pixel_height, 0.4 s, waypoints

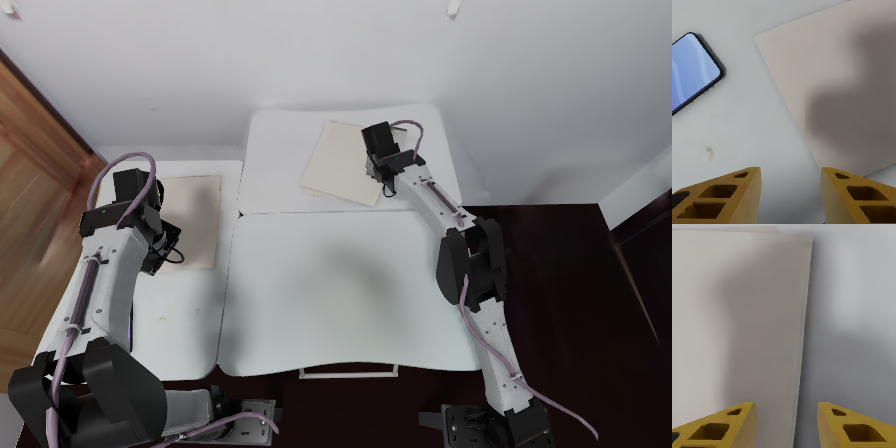R 126 752 572, 13 76 64, 97 3 -24, 30. L -383 657 279, -40 90 16, 36 0 93, 30. Camera 802, -1 88 47, 100 1 0

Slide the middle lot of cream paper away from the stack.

R389169023504509494499 L153254145500500500501
